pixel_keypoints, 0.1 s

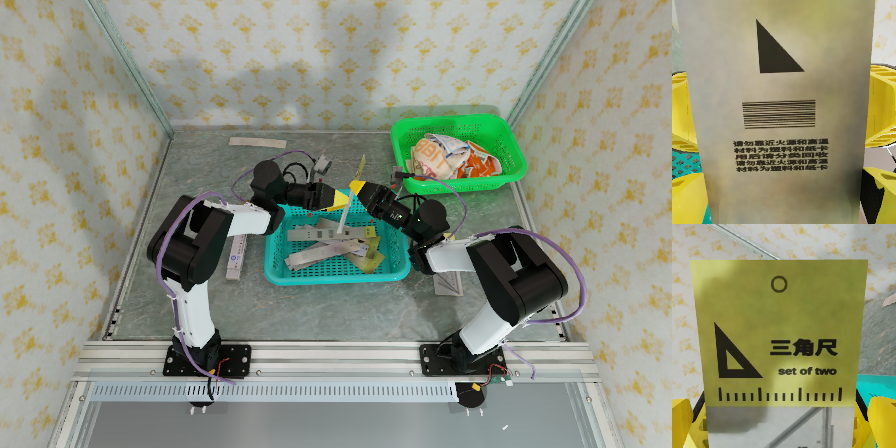R 48 -83 776, -82 -56 11, 12 1 99, 93. L 21 -54 779, 98 14 -12, -12 -1 -99, 73. Camera 855, 0 -50 -87

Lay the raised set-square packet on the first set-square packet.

R564489500519443504522451495 L460456500507463505510468496
